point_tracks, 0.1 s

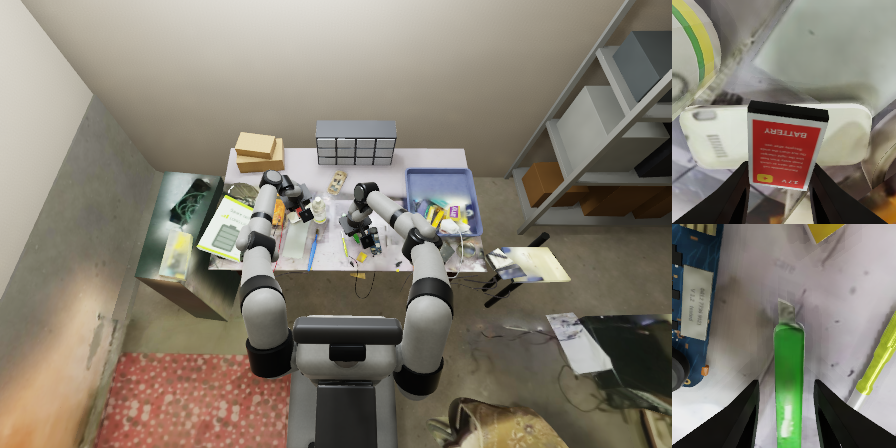R 67 31 1331, 0 47 88, -91 37 -19, 34. L -140 -64 1368, 3 40 92, -88 44 -16, 36. Camera 1205, -1 -46 -89
0: (355.7, 216.4, 1.225)
1: (360.8, 229.6, 1.336)
2: (347.6, 235.1, 1.326)
10: (294.5, 191.7, 1.258)
11: (292.2, 210.2, 1.363)
12: (305.5, 203.9, 1.372)

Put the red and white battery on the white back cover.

0: (355.3, 217.1, 1.225)
1: (356.5, 231.9, 1.333)
2: (351.6, 234.0, 1.329)
10: (294.6, 191.6, 1.258)
11: (290.8, 210.9, 1.362)
12: (306.8, 203.2, 1.373)
